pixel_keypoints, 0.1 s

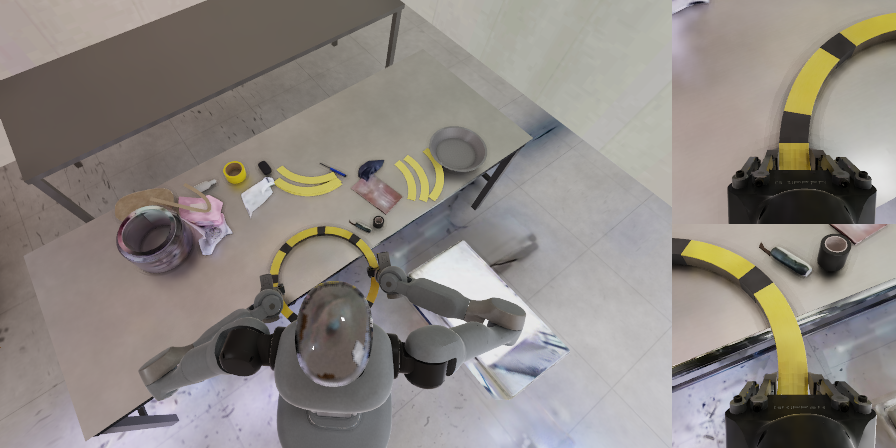R 159 180 1493, -10 -4 99, 98 -18 9, 35. L -252 254 1460, -10 -3 99, 98 -18 9, 35. Camera 1431, 0 -45 -89

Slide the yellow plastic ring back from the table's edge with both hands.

R544568493535562495540561493 L436600492441589492435591494
